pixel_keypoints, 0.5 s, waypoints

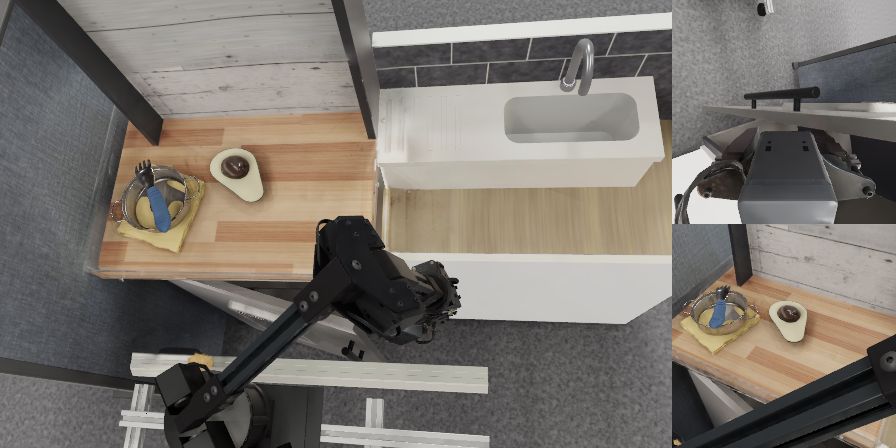R 64 153 828, -46 38 80, -87 -38 -32, 46. Camera 700, -18 -35 -92

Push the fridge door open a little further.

R590625494563664496527646500
